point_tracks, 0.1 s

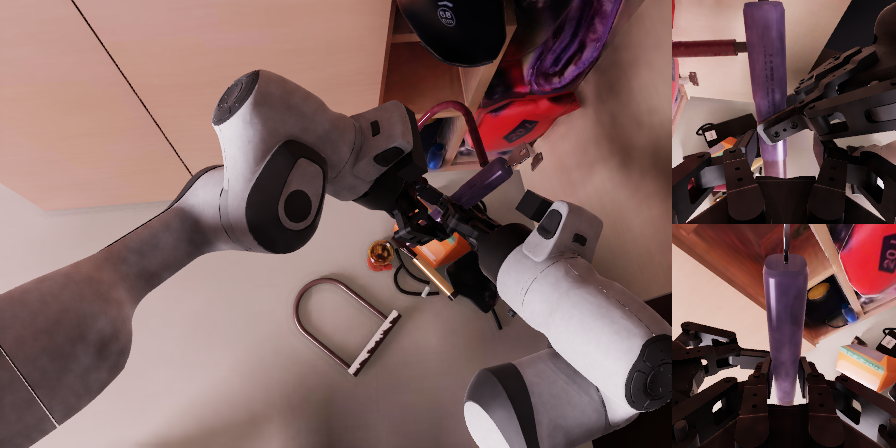R 165 -18 724, -33 -45 83, 83 28 48, 23. L 136 -14 722, 72 34 60, 8 82 -56, 51. Camera 1098, -1 -30 -95
0: (510.7, 254.6, 0.625)
1: (445.8, 205.9, 0.714)
2: (468.6, 215.1, 0.735)
10: (376.9, 179.1, 0.649)
11: (441.6, 235.6, 0.702)
12: (431.8, 192.9, 0.742)

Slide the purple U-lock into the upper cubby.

0: (513.3, 256.4, 0.616)
1: (453.5, 207.9, 0.709)
2: (464.1, 212.1, 0.719)
10: (342.6, 164.1, 0.625)
11: (411.0, 225.4, 0.678)
12: (402.5, 182.2, 0.719)
